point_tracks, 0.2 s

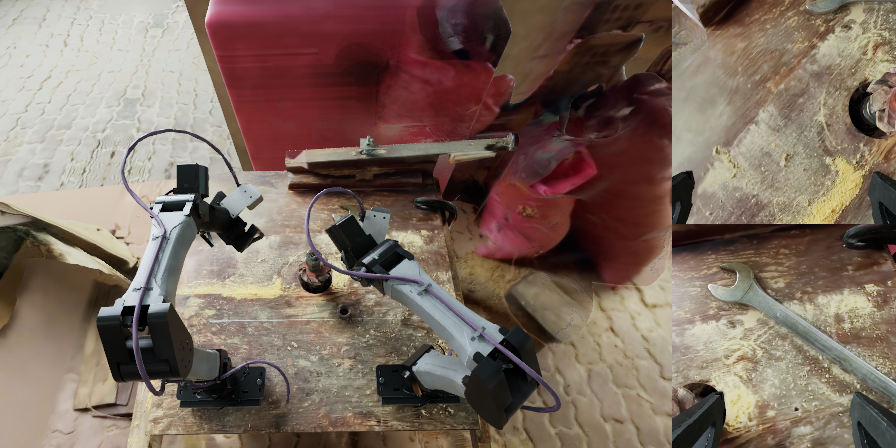R 81 50 859, 14 -16 98, 98 18 -11, 65. L -213 -1 886, 41 9 91, 68 63 -37, 90. Camera 977, 1 -49 -87
0: (367.7, 258.1, 0.742)
1: (352.9, 241.9, 0.864)
2: (388.7, 248.5, 0.855)
10: (211.7, 218.5, 0.777)
11: (261.3, 238.1, 0.866)
12: (234.1, 209.5, 0.906)

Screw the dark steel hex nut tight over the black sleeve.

0: (367.4, 258.0, 0.742)
1: (351.9, 241.6, 0.863)
2: (387.6, 248.1, 0.855)
10: (211.8, 218.6, 0.777)
11: (261.3, 238.2, 0.866)
12: (234.2, 209.5, 0.906)
